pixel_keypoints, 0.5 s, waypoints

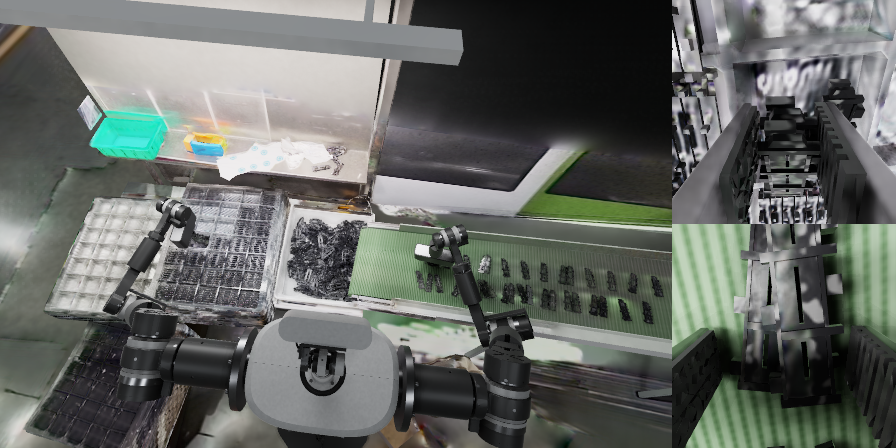R 388 153 1441, 20 34 92, 94 20 -28, 52. L -586 60 1484, 0 44 90, 9 -89 44, 23. Camera 1582, 2 -49 -87

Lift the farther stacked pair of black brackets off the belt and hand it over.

R598546501593557496599558506 L347503502361513504357532499
